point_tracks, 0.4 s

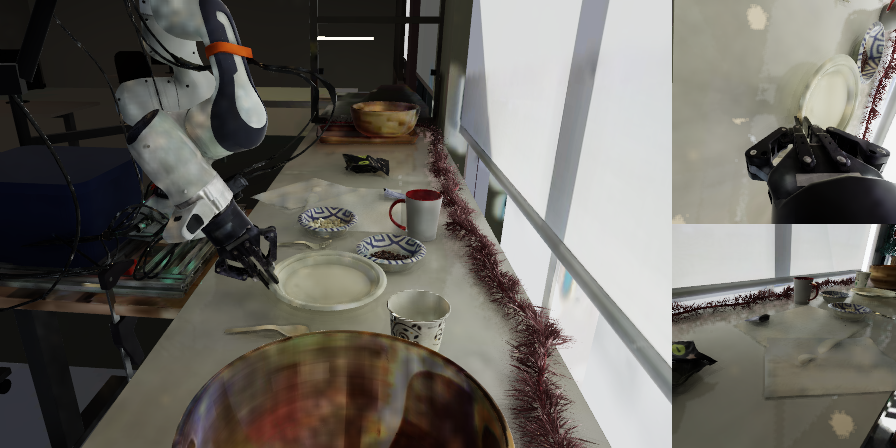R -122 102 895, 51 75 43, 84 -54 -5, 11. Camera 477, 0 -93 -37
0: (230.6, 231.0, 0.844)
1: (262.6, 283.9, 0.896)
2: (276.8, 274.9, 0.894)

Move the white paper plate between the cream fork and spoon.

0: (206.0, 228.1, 0.856)
1: (241.0, 276.4, 0.916)
2: (249.7, 269.7, 0.919)
